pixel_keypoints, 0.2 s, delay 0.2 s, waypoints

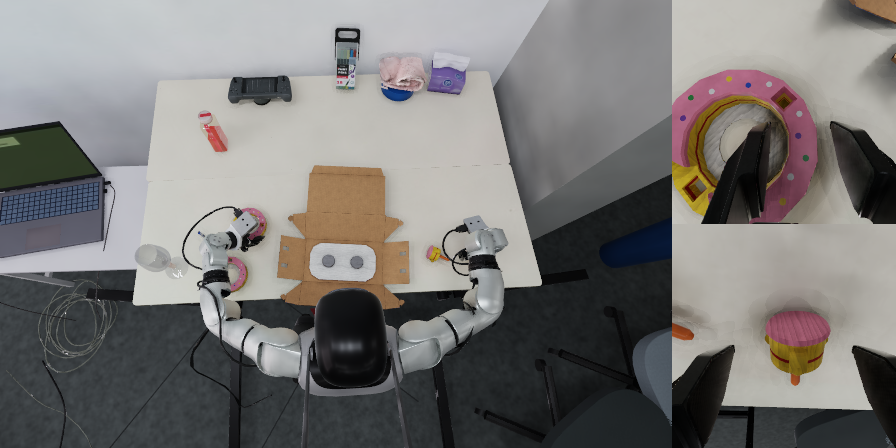R 402 85 995, 10 25 96, 97 -26 -3, 74. L -235 25 1029, 52 -18 84, 65 72 -25, 39. Camera 1016, 0 -31 -95

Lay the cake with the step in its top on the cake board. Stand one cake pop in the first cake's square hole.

R650534515628548513645541514 L393526511425516516422509506
